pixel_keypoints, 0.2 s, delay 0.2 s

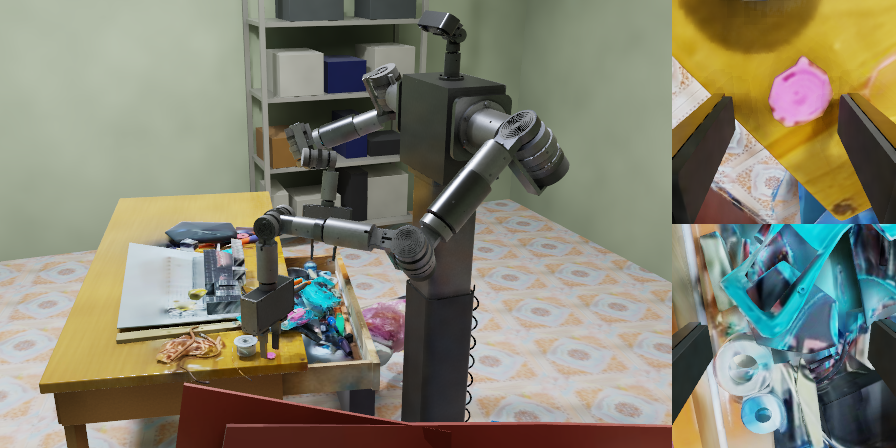R -41 100 2153, -10 99 12, -99 -9 -9, 61. L -155 291 1618, -1 94 33, 50 -29 82, 40. Camera 855, 0 -94 -34

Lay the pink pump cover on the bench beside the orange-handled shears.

R491491500 L434618504444678506427696503
